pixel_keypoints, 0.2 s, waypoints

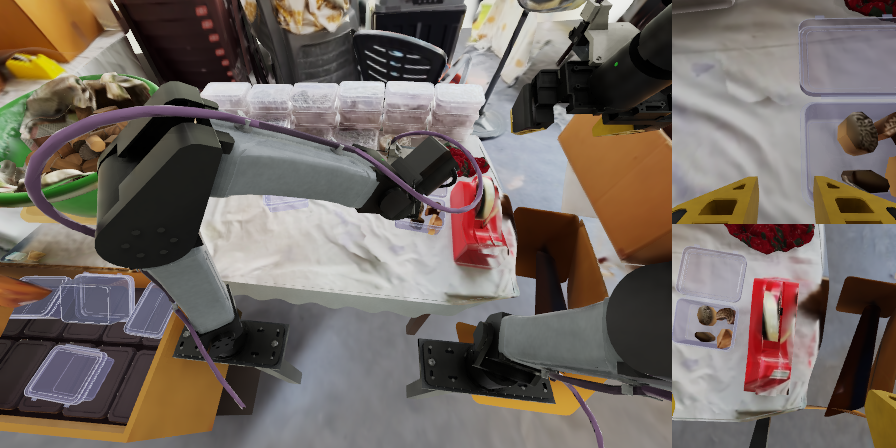R 318 -138 377, 11 17 98, 99 5 -12, 93. L 122 -60 576, 19 -15 97, 97 18 -16, 23. Camera 550, -6 -58 -82

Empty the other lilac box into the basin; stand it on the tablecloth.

R812259500 L565461502575457499552452501
